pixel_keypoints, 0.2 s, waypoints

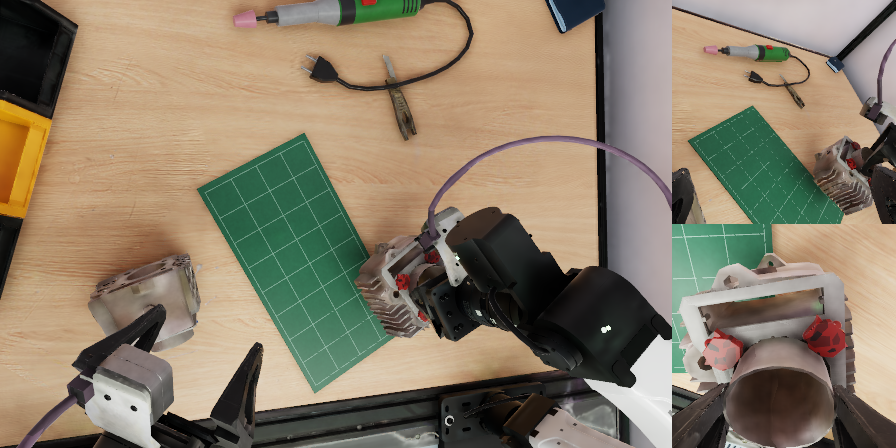R 127 80 644, -33 2 94, 84 -46 30, 54. L -113 98 434, 39 -75 53, 92 30 -25, 93. Camera 714, 33 -1 -94

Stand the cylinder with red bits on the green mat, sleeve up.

R626650486548625488593619488 L283872500427706499314637500
